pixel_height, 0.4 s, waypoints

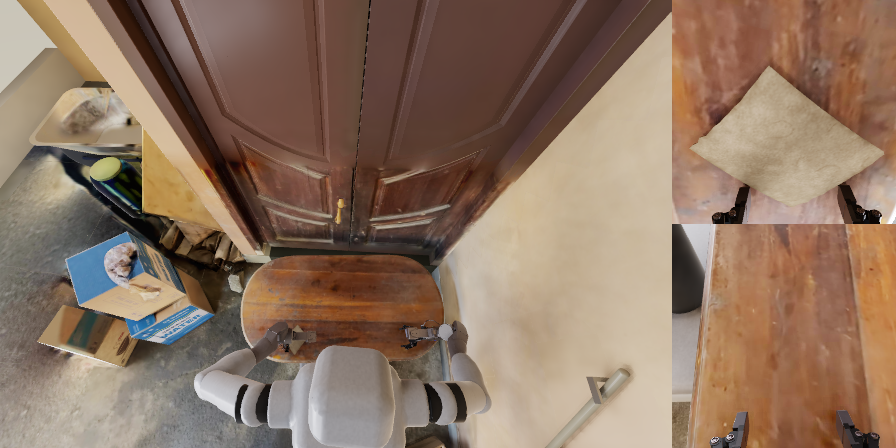R 321 1472 167, -64 77 -1, -1 0 100, 70. L -253 1505 158, -7 100 0, 2 0 -100, 70. Camera 1519, -1 88 48, 100 1 0

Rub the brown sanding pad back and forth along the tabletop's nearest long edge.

R403337047500500500500 L301340015500501499500
